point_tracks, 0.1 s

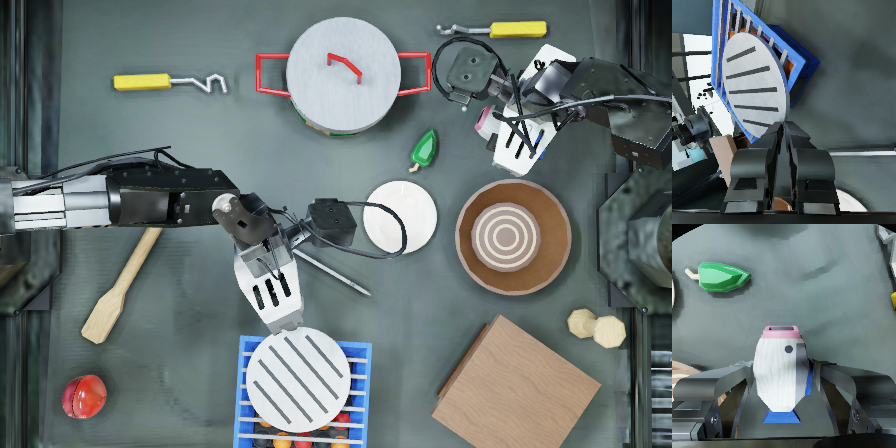R 227 -129 799, -8 -1 100, 42 -91 3, 51. L -56 118 734, 31 66 69, -33 -61 73, 0. Camera 844, 1 -3 -100
0: (546.2, 110.8, 0.679)
1: (496.2, 151.1, 0.798)
2: (518.6, 102.7, 0.800)
10: (249.5, 260.7, 0.651)
11: (287.8, 315.2, 0.741)
12: (292.2, 327.1, 0.727)

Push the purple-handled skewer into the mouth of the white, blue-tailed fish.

0: (546.2, 110.8, 0.679)
1: (502.8, 137.0, 0.798)
2: (512.2, 116.7, 0.799)
10: (253.3, 289.3, 0.649)
11: (290.9, 340.9, 0.738)
12: (295.3, 353.4, 0.724)
